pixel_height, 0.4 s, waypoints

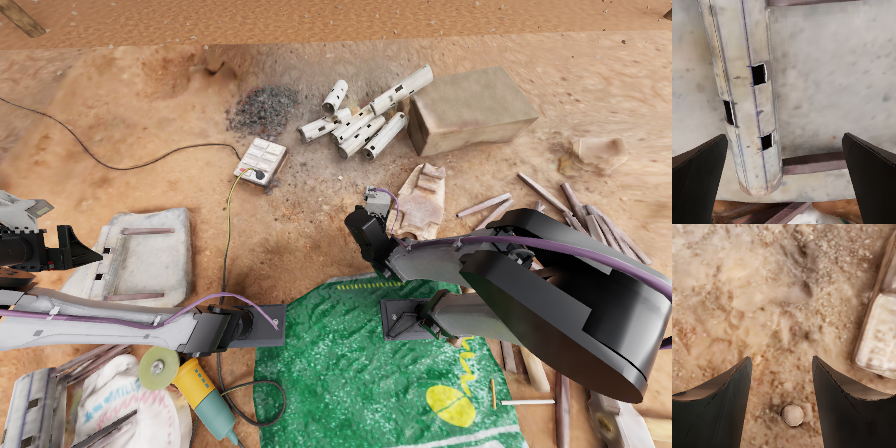R 107 567 233, 8 54 84, 100 -1 -8, 44. L -664 496 96, 0 90 43, 100 -1 1, 84. Camera 671, 1 93 36, 100 -1 0

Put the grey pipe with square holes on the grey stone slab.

R366219104500500500501 L048242268501493516499
